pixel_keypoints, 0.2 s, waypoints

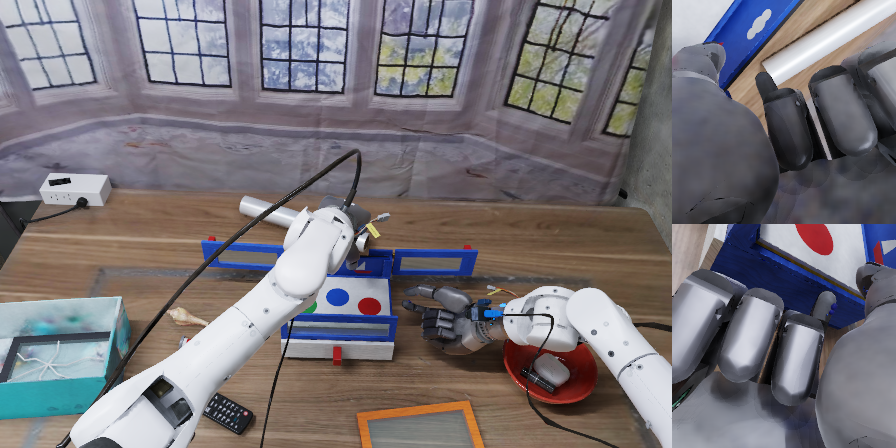R 132 138 1055, -93 -27 24, 3 -72 -69, 21, tips -46 -145 235, -43 -175 234, -17 -140 136, 2 -141 135, 18 -144 125. L 24 57 1063, -19 62 76, 1 -77 63, 31, tips -60 144 228, -59 184 227, -28 144 137, -6 148 132, 11 151 128. Camera 918, 3 -72 -69

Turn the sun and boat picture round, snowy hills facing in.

R634640500569622502572598498t500500500i500500500 L535481507519524507520560504t500500500i500499500m500500500l500500500
